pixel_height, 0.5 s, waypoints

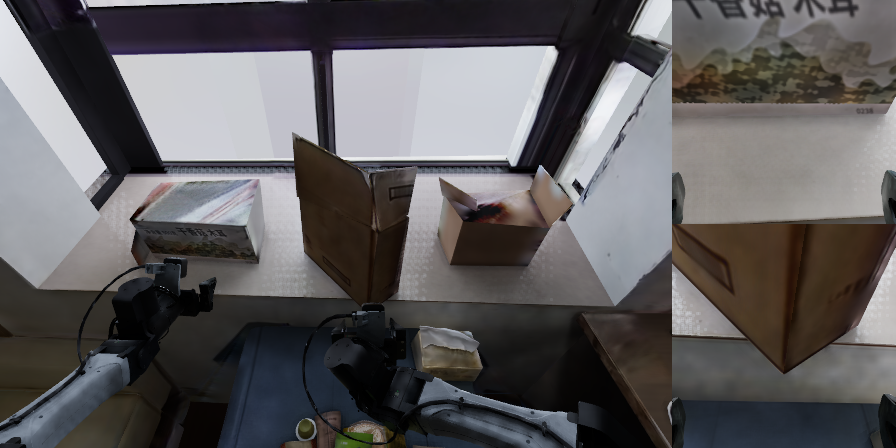R 43 656 359, 3 38 92, 100 -4 -1, 98. L -370 640 474, 9 36 93, 99 0 -10, 98. Camera 717, -3 70 72, 100 4 0

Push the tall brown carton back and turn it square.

R329307042504505503501 L192282077500500499500
